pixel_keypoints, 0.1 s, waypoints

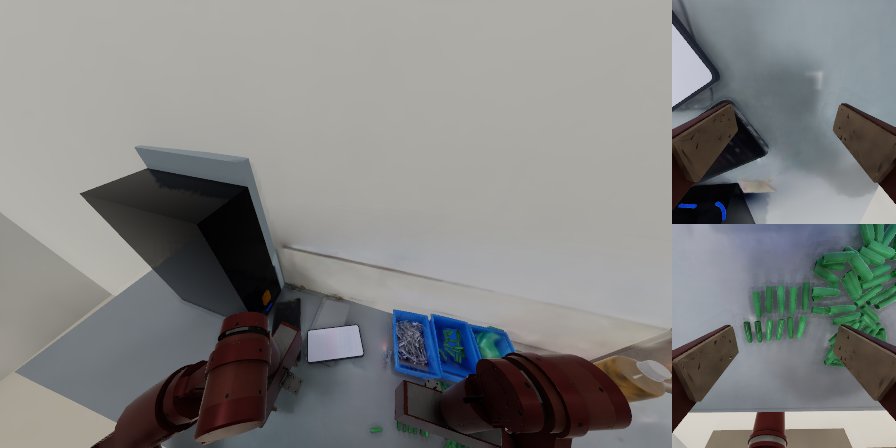R 176 395 374, 0 78 63, 97 16 -20, 74. L -120 356 421, -1 78 63, -37 58 -72, 74. Base. Head 0 39. Camera 588, 1 -78 -63

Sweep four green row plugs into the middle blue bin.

L436713502434777502458702502 B510498503 E500500
